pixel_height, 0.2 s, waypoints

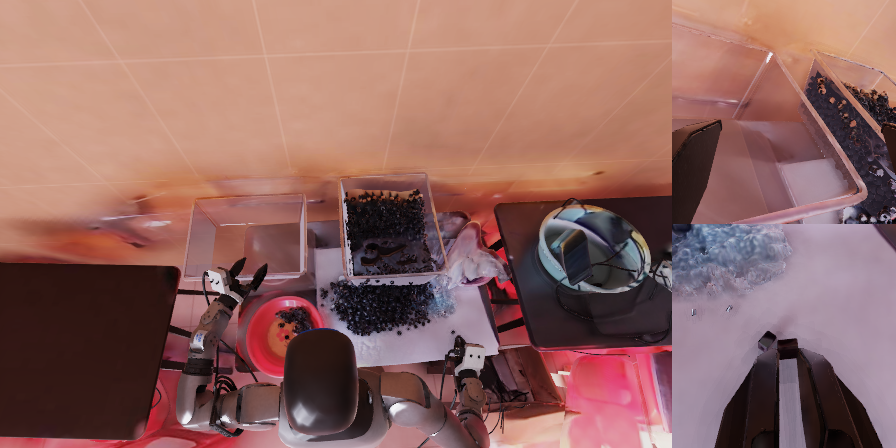R 356 1047 120, 8 47 88, 99 2 -10, 8. L -221 857 290, 45 11 89, 82 -45 -35, 79. Camera 1073, 0 90 43, 100 0 0

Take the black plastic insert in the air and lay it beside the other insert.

R462341027500500497492 L250262224503498503501
